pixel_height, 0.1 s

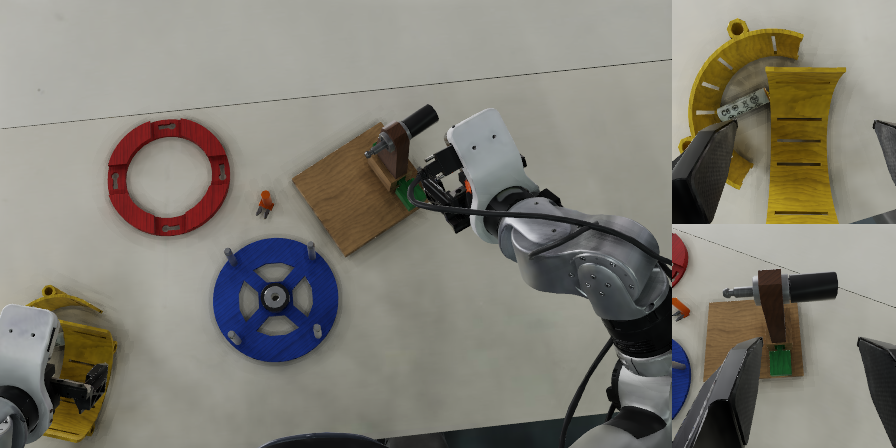R 110 768 269, -38 64 67, 87 -1 50, 51. L -272 834 84, 10 87 48, 98 -1 -20, 78. Camera 919, 0 97 26, 100 0 0

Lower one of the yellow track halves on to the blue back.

R448162150500500500501 L064359084
